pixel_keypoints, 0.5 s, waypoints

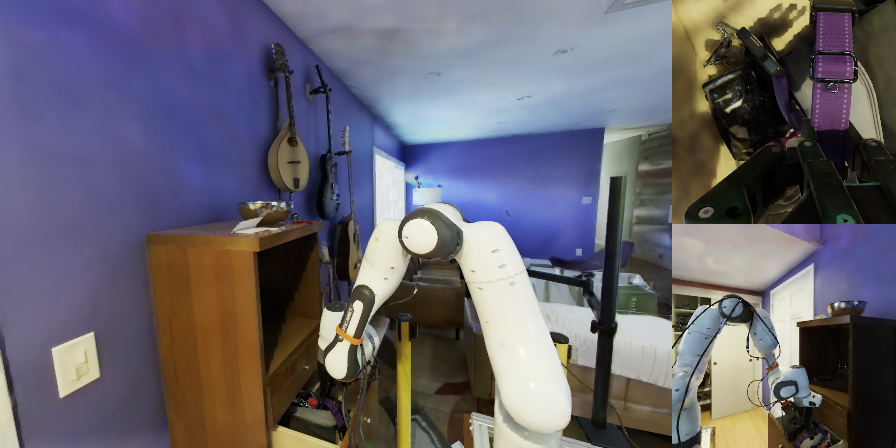R -41 569 876, -14 96 26, -59 13 -79, 22. Camera 702, -4 -99 -12

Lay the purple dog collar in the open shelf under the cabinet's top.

R498700487494741482492749498
